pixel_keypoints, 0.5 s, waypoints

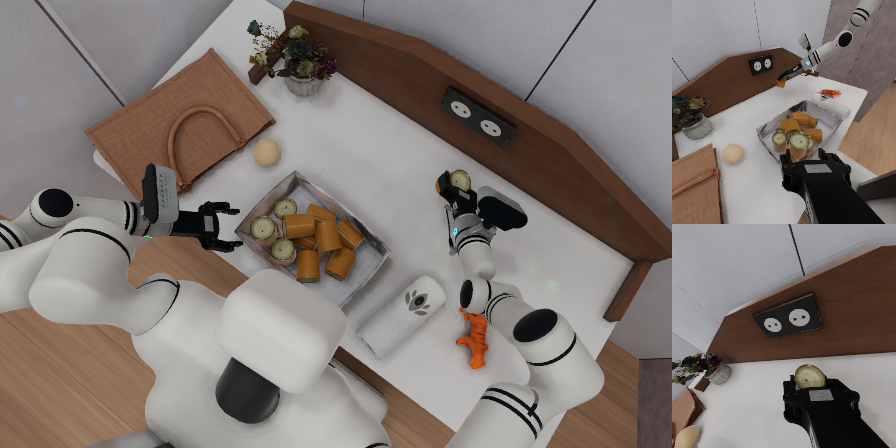R 254 -86 1069, 4 -62 78, 86 42 29, 51. L -201 7 996, 73 7 68, 15 95 -26, 61. Camera 1118, -1 -27 -96

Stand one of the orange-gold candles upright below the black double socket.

R623471524610423536636435515 L341499500400537499396474501
